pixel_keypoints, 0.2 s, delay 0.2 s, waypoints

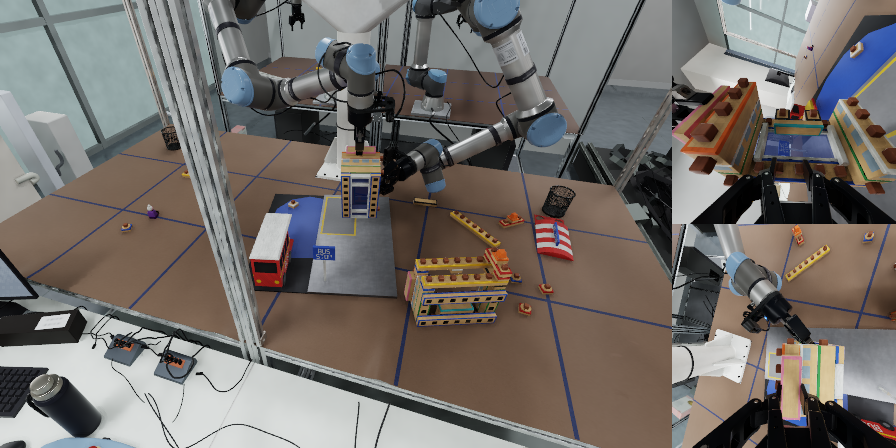R 76 -245 1125, 3 59 81, -4 81 -59, 31. L 134 -122 1186, -75 54 -38, 2 59 80, 45. Camera 842, 0 -78 -62

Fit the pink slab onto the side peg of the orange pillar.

R524346505523387497523394514 L562421499538451486538444513
